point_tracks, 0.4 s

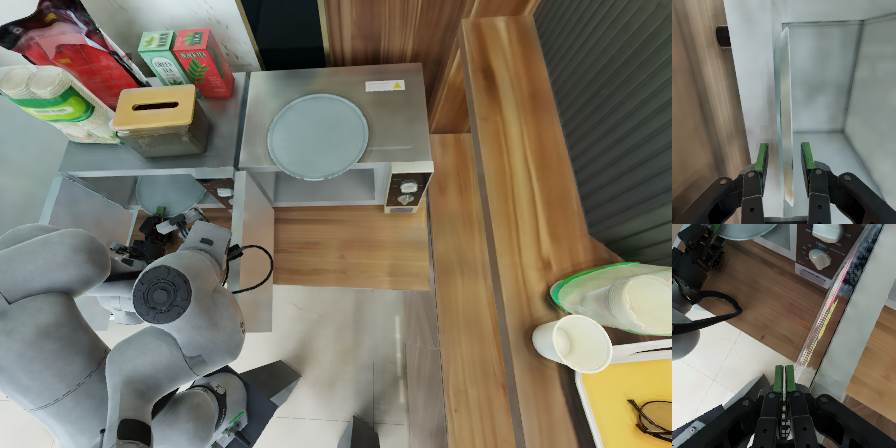R -267 82 708, -17 -1 99, 87 -47 15, 1. L -559 -36 1003, 9 -93 36, -8 -36 -93, 32. Camera 956, -8 -33 -94
0: (207.1, 267.5, 0.590)
1: (215.4, 262.0, 0.706)
2: (224.0, 257.5, 0.709)
10: (153.4, 248.3, 0.961)
11: (159.8, 209.7, 0.979)
12: (169.3, 216.1, 1.027)

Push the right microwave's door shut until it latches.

0: (237.5, 266.8, 0.595)
1: (241.2, 259.0, 0.712)
2: (250.0, 255.1, 0.714)
10: (153.4, 248.2, 0.961)
11: (159.8, 209.7, 0.979)
12: (169.3, 216.1, 1.028)
